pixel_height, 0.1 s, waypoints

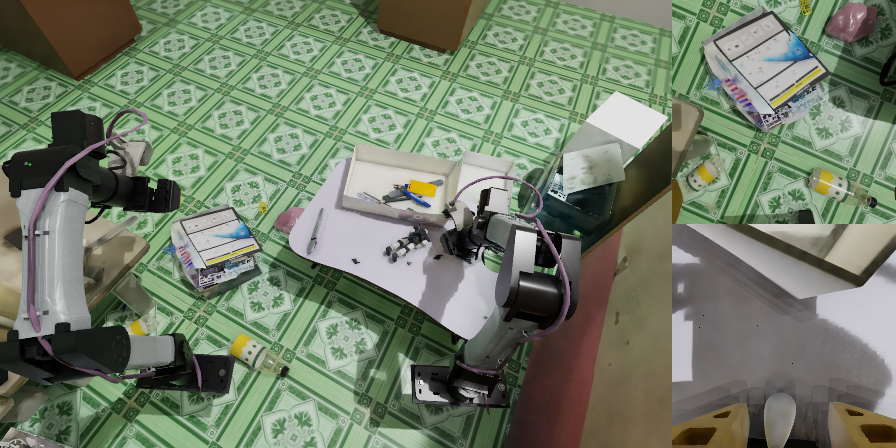R 314 876 480, -18 91 38, 92 2 39, 35. L -379 586 420, 4 89 45, 100 -1 -6, 94. Camera 896, -1 85 52, 100 1 0

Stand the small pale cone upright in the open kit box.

R452241016500499498499 L148198310
